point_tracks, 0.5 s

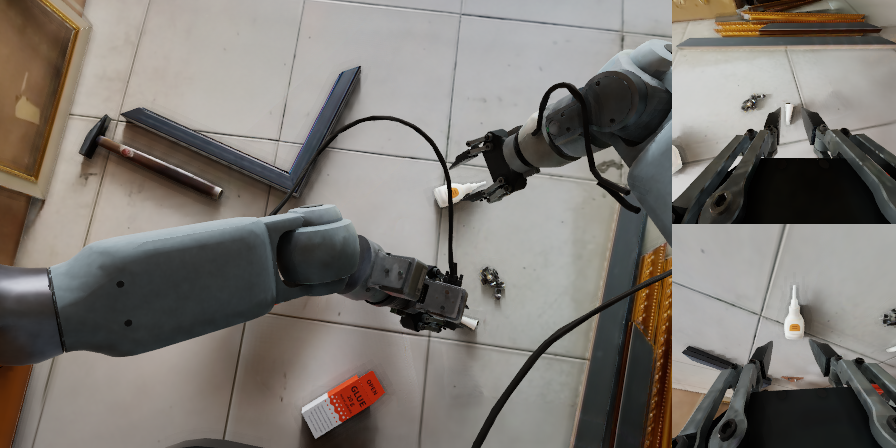R 202 -68 705, -38 22 90, 30 95 -11, 54. L 190 140 653, 72 38 58, -32 93 -21, 28. Camera 737, -2 -21 -98
0: (514.4, 155.9, 0.597)
1: (452.0, 161.8, 0.709)
2: (467.0, 203.9, 0.701)
10: (412.3, 293.6, 0.583)
11: (457.0, 331.5, 0.648)
12: (465.0, 300.8, 0.658)

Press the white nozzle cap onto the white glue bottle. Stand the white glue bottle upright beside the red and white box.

0: (516.0, 155.4, 0.597)
1: (453.5, 161.1, 0.709)
2: (468.7, 203.7, 0.701)
10: (423.3, 294.9, 0.591)
11: (464.0, 334.1, 0.657)
12: (473.9, 305.1, 0.665)
